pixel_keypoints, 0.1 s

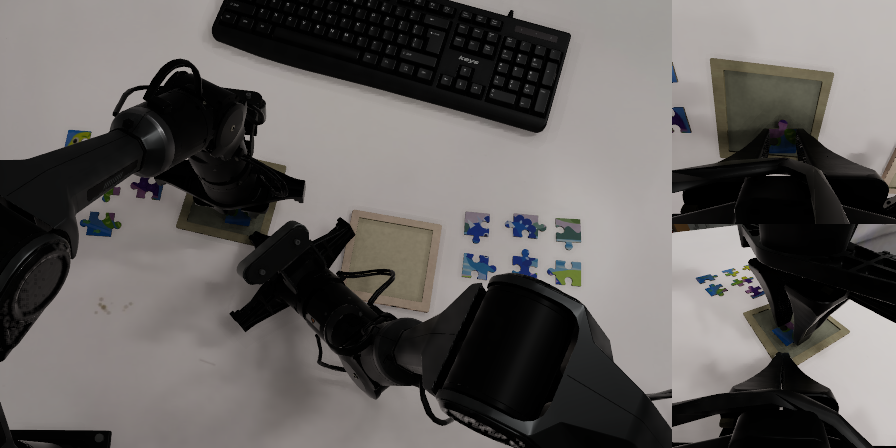R -88 23 880, -58 -44 69, 74 -64 21, 0. L -115 -23 891, 1 33 94, 99 13 -6, 28. Camera 852, -1 -33 -94

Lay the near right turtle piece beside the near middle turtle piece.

R483607500 L388396487423460490387454490
